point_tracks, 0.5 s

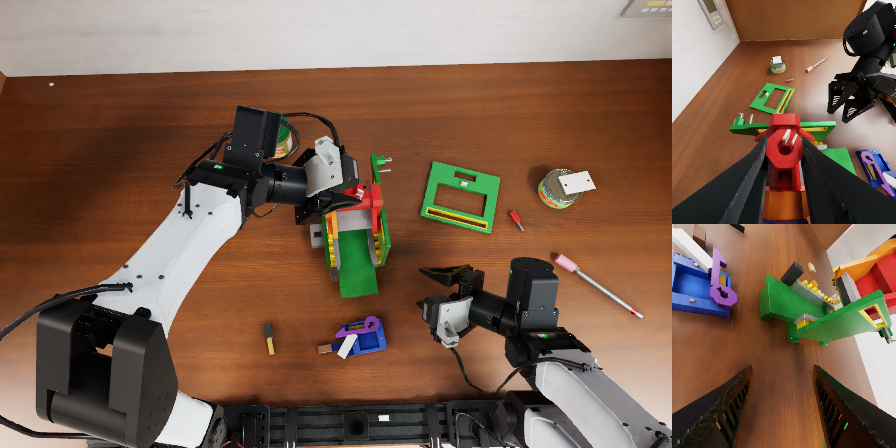R 159 113 735, -72 -22 65, 3 -96 -29, 61. L 26 -50 661, 86 7 51, 11 94 -31, 30. Camera 785, -1 -36 -93
0: (490.9, 311.8, 0.656)
1: (423.5, 308.2, 0.747)
2: (427.6, 266.5, 0.723)
10: (283.1, 184.0, 0.600)
11: (354.4, 207.3, 0.653)
12: (350.5, 178.3, 0.669)

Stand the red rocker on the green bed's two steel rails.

0: (490.8, 311.9, 0.656)
1: (423.4, 308.4, 0.747)
2: (427.6, 266.3, 0.723)
10: (284.6, 191.3, 0.616)
11: (353.0, 206.8, 0.673)
12: (351.5, 195.7, 0.680)
